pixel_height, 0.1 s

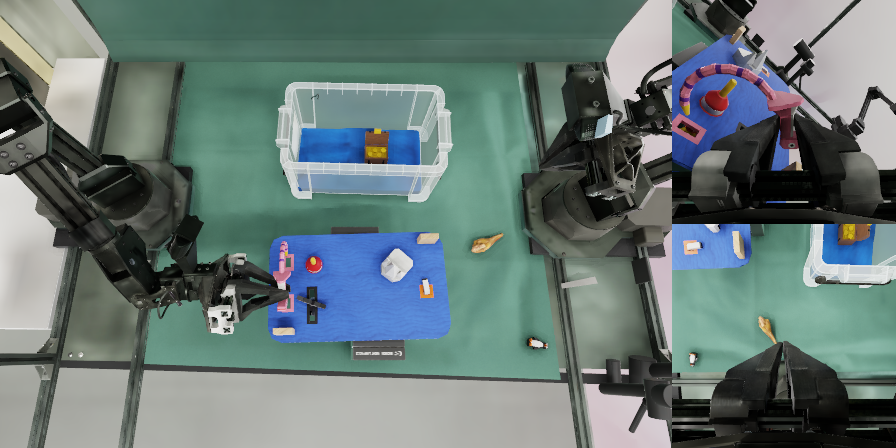R 302 562 268, -43 91 1, 1 0 100, 0. L -98 652 100, 100 4 3, 5 -71 -70, 11. Camera 873, -1 95 30, 100 1 0

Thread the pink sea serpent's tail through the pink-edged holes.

R547164311500500500500 L280290226500500499489
